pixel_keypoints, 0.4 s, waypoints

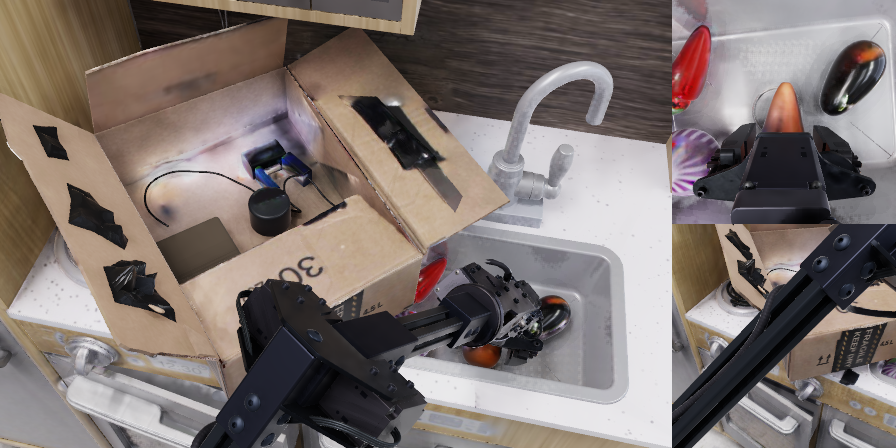R 156 127 733, 8 37 93, 95 25 -18, 53. Camera 624, 0 -60 -80

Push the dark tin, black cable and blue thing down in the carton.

R683515236614574283705611278
